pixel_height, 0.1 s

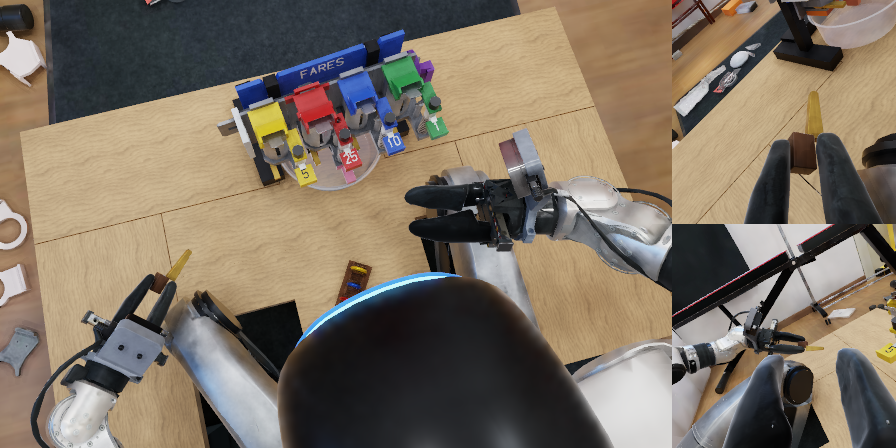R 84 501 125, -100 -2 -2, -3 45 89, 29. L -223 640 65, 30 35 89, 79 44 -44, 16. Camera 942, 0 97 22, 100 0 0

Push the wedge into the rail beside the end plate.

R421216438498500500499 L177272323507520511484
